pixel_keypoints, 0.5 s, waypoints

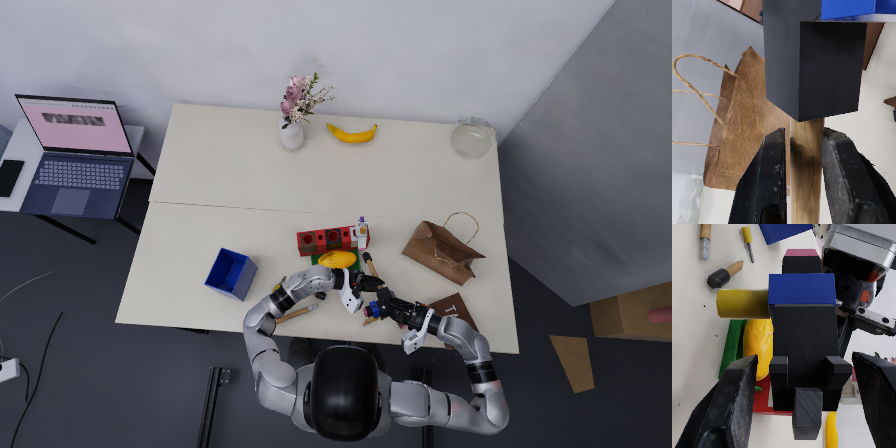R 135 212 925, -87 -26 43, -12 -71 -69, 46. L 118 168 973, 96 15 25, -27 77 58, 15. Camera 1124, 1 -35 -93

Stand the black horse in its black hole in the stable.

R609642511563626510564602505 L496589496538599490541591499
